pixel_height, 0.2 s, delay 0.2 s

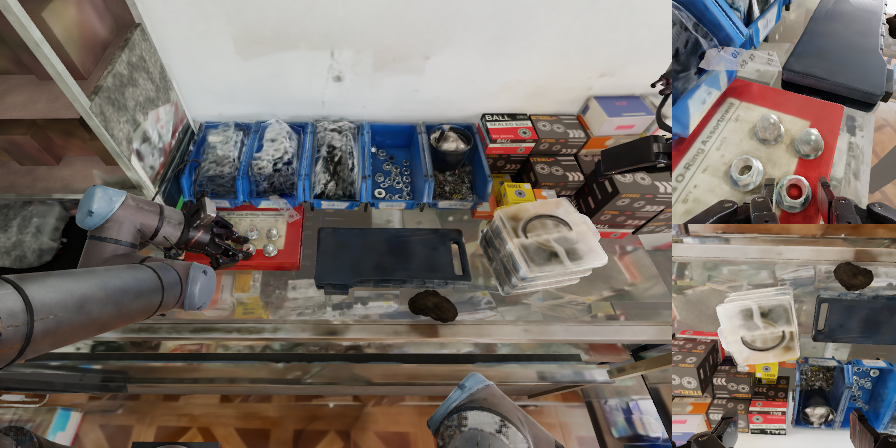R 371 332 291, 2 87 49, -100 2 -1, 87. L -220 698 379, 57 80 18, 31 -1 -95, 37. Camera 765, -1 84 54, 100 1 0

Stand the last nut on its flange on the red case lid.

R634169433500500500501 L203249123500480513501
